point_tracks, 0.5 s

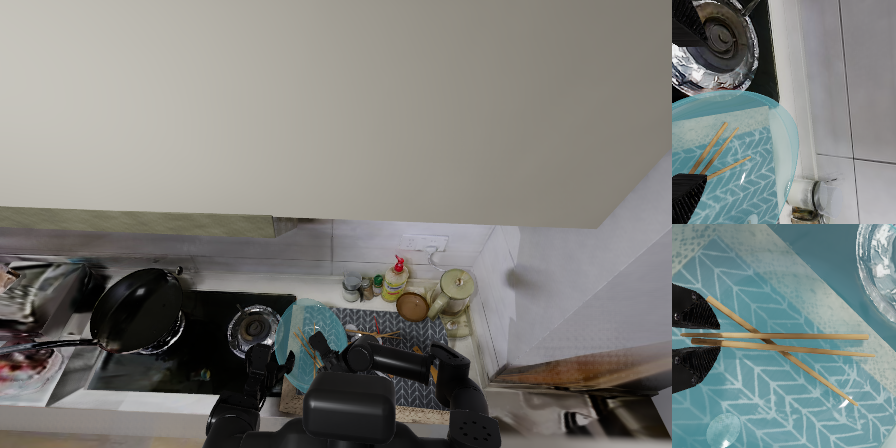R -44 535 1289, -23 40 89, 79 -46 41, 15. L -208 428 1217, 13 -24 96, 98 17 -8, 105. Camera 1390, 2 -65 -76
0: (331.2, 369.1, 1.183)
1: (320.2, 373.2, 1.282)
2: (327.9, 367.2, 1.296)
10: (264.5, 370.4, 1.101)
11: (293.2, 351.7, 1.212)
12: (258.2, 344.3, 1.222)

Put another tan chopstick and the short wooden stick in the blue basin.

0: (339.0, 358.4, 1.140)
1: (327.4, 364.7, 1.238)
2: (335.0, 357.8, 1.253)
